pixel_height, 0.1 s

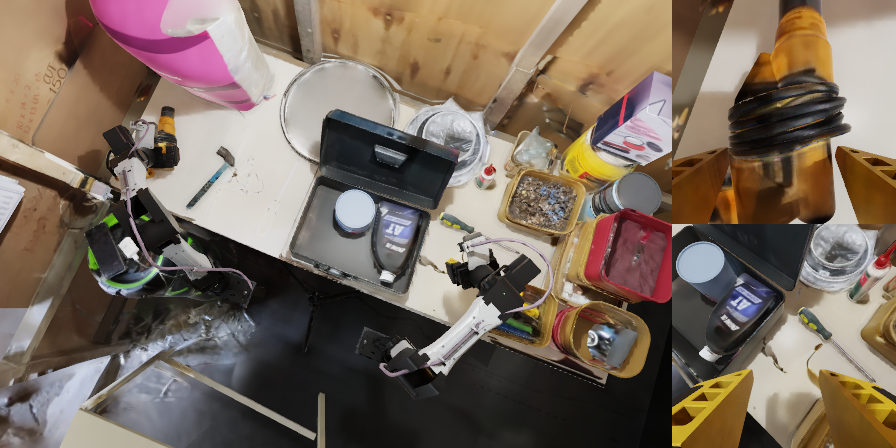R 329 1187 128, -21 81 55, 94 0 35, 57. L -547 1367 471, 1 89 46, 100 -1 -1, 94. Camera 1419, 0 98 18, 100 0 0

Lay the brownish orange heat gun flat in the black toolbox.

R464258232500500500501 L160156035500500500501
